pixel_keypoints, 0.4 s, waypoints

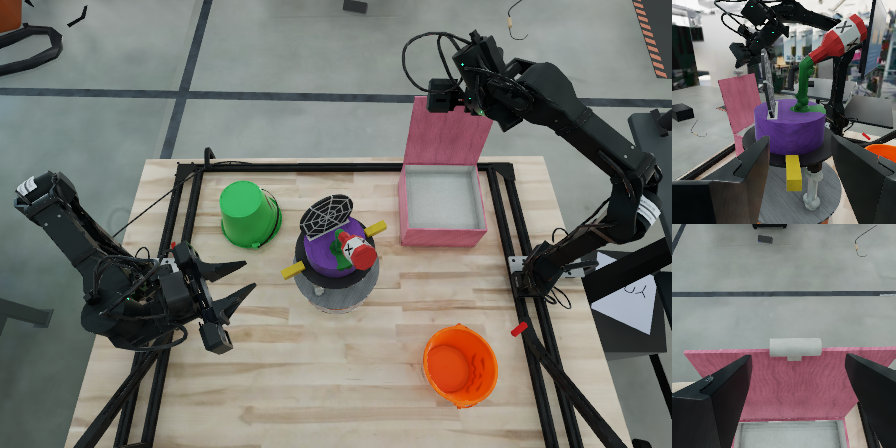R 275 -275 766, 4 -41 91, 100 2 -3, 59. L -151 87 601, 89 -42 19, 46 79 -40, 39. Camera 919, -2 -44 -90

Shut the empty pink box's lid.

R640311552604303545643304545 L340628500417603498402554502
